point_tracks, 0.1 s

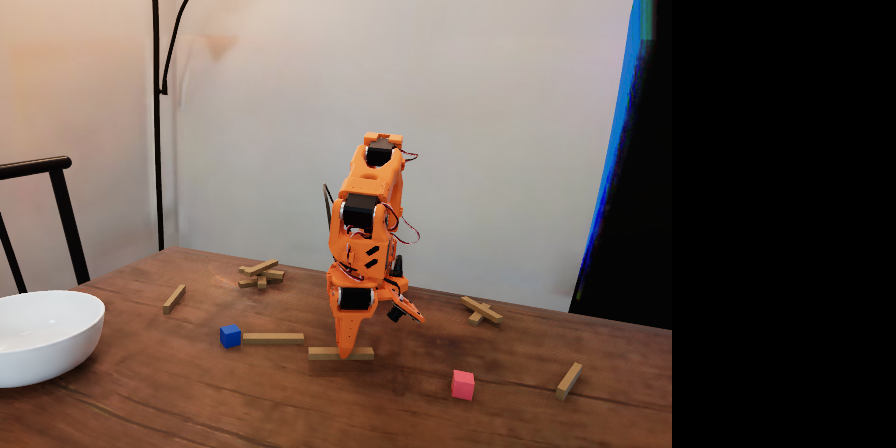R 10 139 469, -10 97 24, -15 -26 96, 11. Camera 275, 8 -97 -24
0: (356.4, 246.1, 0.440)
1: (347.1, 357.1, 0.454)
2: (342.3, 341.9, 0.484)

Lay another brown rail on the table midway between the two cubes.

0: (354.2, 246.9, 0.441)
1: (344.2, 354.6, 0.461)
2: (341.2, 344.8, 0.480)
